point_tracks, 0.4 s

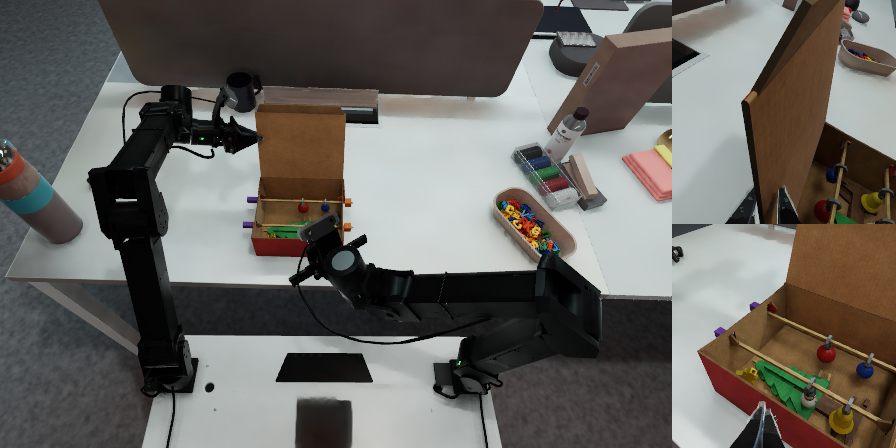R -52 33 816, -53 -47 70, 83 -46 32, 0. L -184 -201 931, 91 -1 41, 34 58 -74, 9. Camera 871, 3 -54 -84
0: (342.4, 273.1, 0.731)
1: (306.2, 242.6, 0.812)
2: (314.5, 237.9, 0.819)
10: (203.2, 133.3, 0.881)
11: (258.4, 140.1, 0.920)
12: (256.0, 134.9, 0.942)

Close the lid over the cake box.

0: (342.5, 273.1, 0.732)
1: (306.2, 242.5, 0.812)
2: (314.5, 237.9, 0.819)
10: (200.1, 144.2, 0.871)
11: (256.4, 148.8, 0.905)
12: (254.5, 140.5, 0.922)
